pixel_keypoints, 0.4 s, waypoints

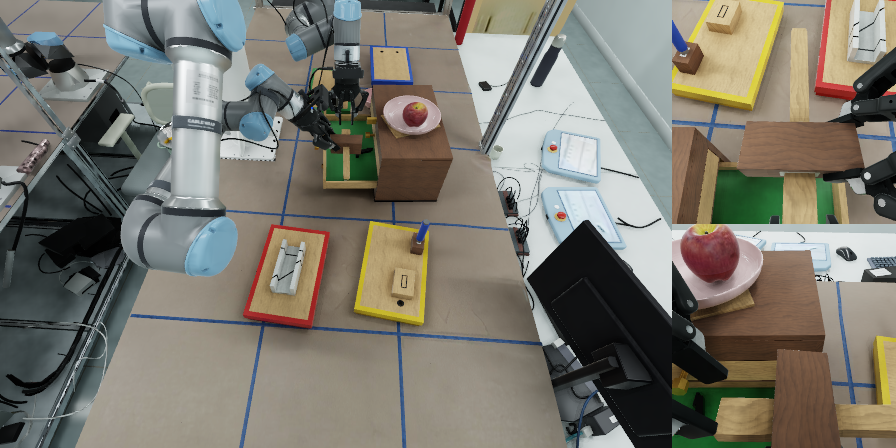R 0 -258 1096, 66 41 63, 2 83 -56, 43. L 33 -330 1107, 0 88 48, -100 0 -2, 35. Camera 1006, 1 -57 -82

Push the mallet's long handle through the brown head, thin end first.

R498405503524434487523442508 L511286498501346498521346498
